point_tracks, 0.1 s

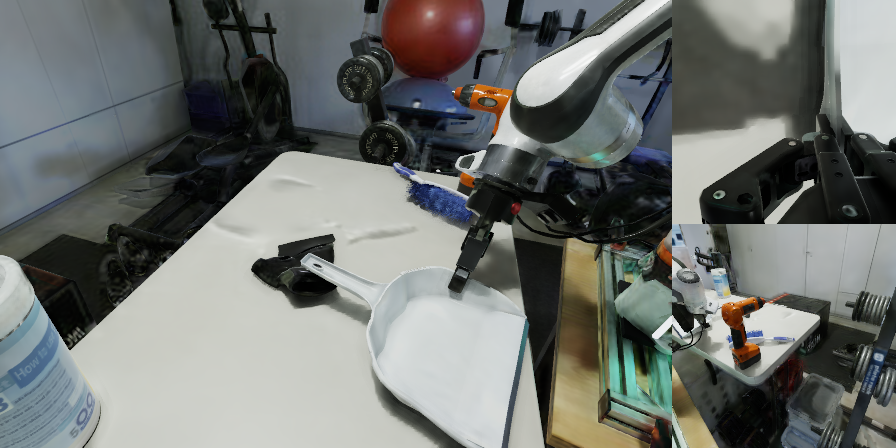R 193 95 601, -37 92 12, -34 -1 -94, 8. Camera 437, 4 -83 -55
0: (489.3, 213.7, 0.587)
1: (457.8, 282.4, 0.614)
2: (457.0, 284.8, 0.588)

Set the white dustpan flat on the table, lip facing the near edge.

0: (488.5, 214.4, 0.588)
1: (456.9, 283.1, 0.613)
2: (456.5, 285.1, 0.592)
